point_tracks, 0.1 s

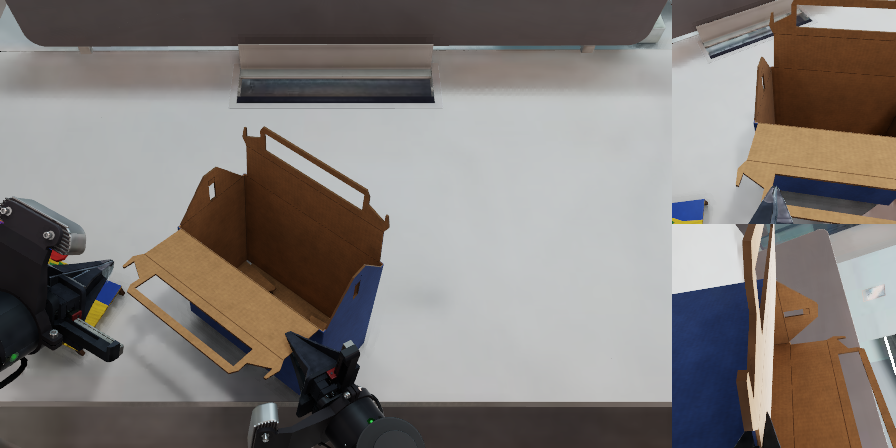R -44 130 680, -57 -63 53, 19 -73 -66, 2. L -224 45 602, 43 -38 82, 87 42 -26, 0. Camera 867, -1 -53 -85
0: (361.1, 432.4, 0.617)
1: (294.4, 349.6, 0.688)
2: (297.5, 337.3, 0.673)
10: (-6.5, 335.3, 0.503)
11: (110.9, 274.8, 0.599)
12: (94.8, 265.7, 0.604)

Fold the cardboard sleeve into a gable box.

0: (343.2, 446.5, 0.623)
1: (281.5, 358.8, 0.691)
2: (282.9, 349.2, 0.677)
10: (26.1, 316.1, 0.528)
11: (135.9, 262.7, 0.623)
12: (120.6, 253.8, 0.629)
